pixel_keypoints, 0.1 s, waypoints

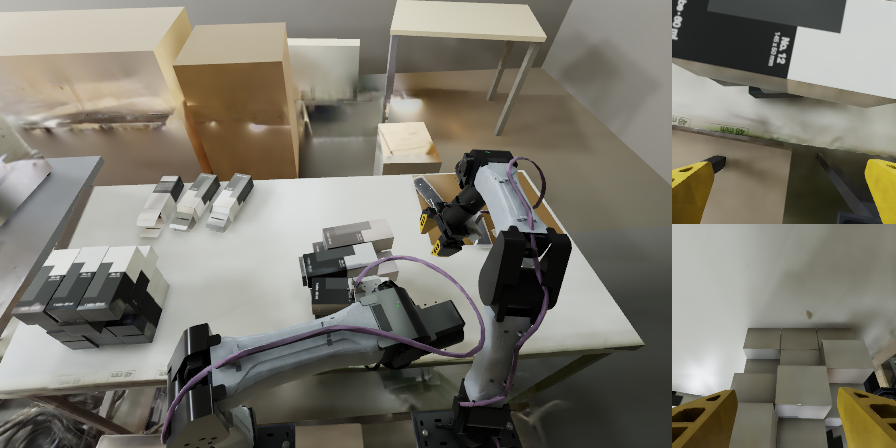R 231 41 795, -40 63 66, 21 77 -60, 60. L 55 203 618, -14 20 97, 97 -16 17, 94. Camera 810, -1 -65 -76

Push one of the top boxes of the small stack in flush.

R626477499587504503601547497 L536644604552642574499660582
